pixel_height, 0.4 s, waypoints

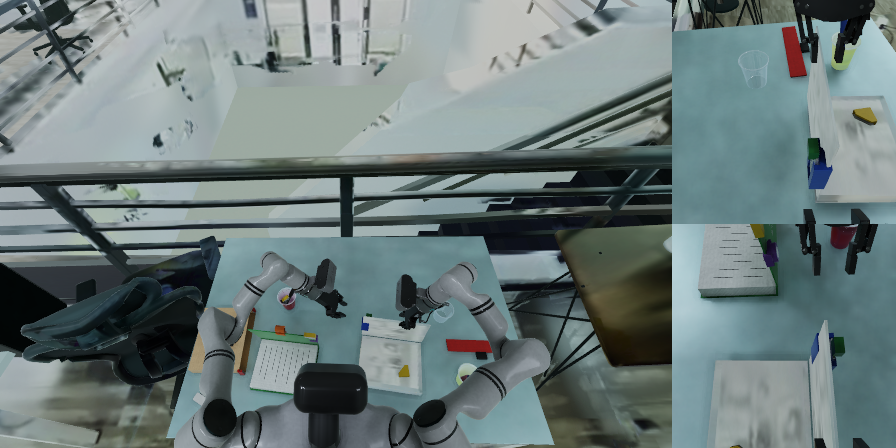R 187 1004 401, -30 95 5, 15 -1 99, 27. L -10 1020 445, 59 81 -7, -14 1 -99, 35. Camera 1233, -2 78 62, 100 3 0

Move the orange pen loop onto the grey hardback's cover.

R356320266509496511502 L294309251513498507501
